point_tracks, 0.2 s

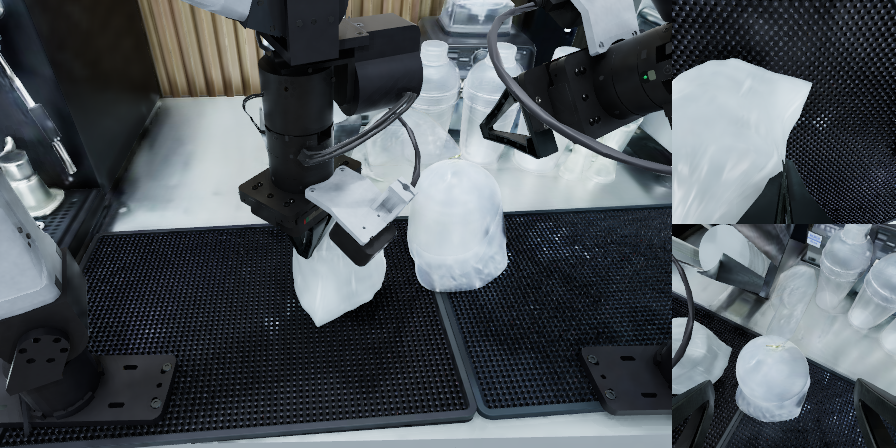R 183 -106 428, -40 3 92, 85 -38 38, 93. L -31 22 466, 0 76 65, -62 51 -59, 2. Camera 427, 0 -76 -65
0: (662.7, 68.9, 0.318)
1: (485.9, 129.9, 0.407)
2: (567.2, 96.0, 0.450)
10: (300.4, 143.8, 0.387)
11: (298.8, 250.9, 0.459)
12: (312.8, 239.5, 0.472)

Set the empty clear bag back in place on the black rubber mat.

0: (662.7, 68.9, 0.318)
1: (486.2, 130.2, 0.407)
2: (567.3, 96.2, 0.450)
10: (301.3, 150.1, 0.394)
11: (300.3, 254.4, 0.466)
12: (313.0, 244.1, 0.478)
